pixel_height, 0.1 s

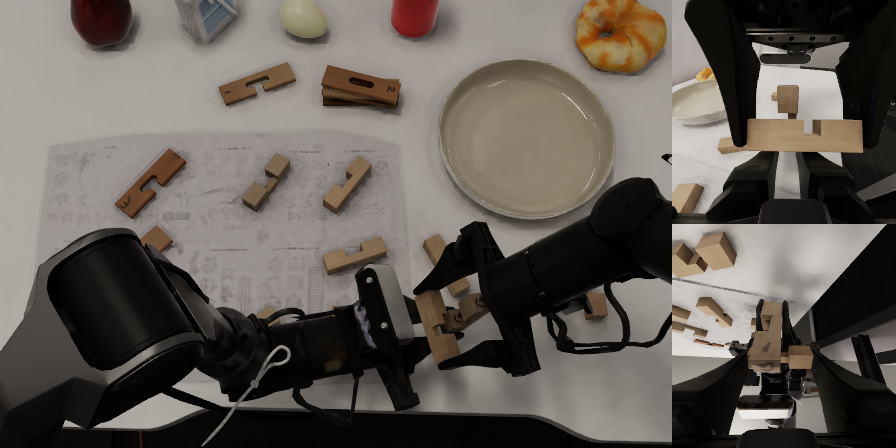R 112 752 193, -66 73 -18, 27 0 -96, 69. L 123 804 205, 90 36 25, 27 -1 -96, 19. Camera 859, 1 93 37, 100 -1 0

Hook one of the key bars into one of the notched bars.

R446325103500499501488 L445326055500500500487
